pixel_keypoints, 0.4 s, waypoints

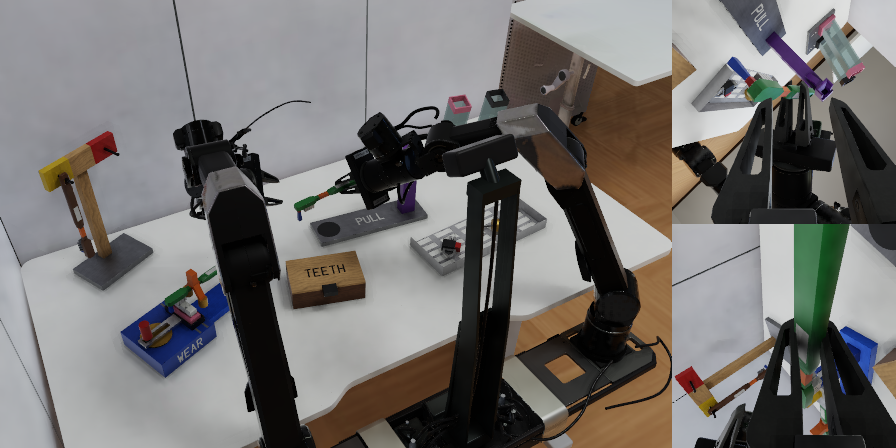R 13 -72 1279, -62 16 77, 39 91 12, 15. L -110 -59 1211, 53 5 85, -13 -98 14, 35. Camera 922, -1 -76 -65

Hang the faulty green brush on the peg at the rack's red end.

R567467476509497453516509455 L407462497463456481455504489
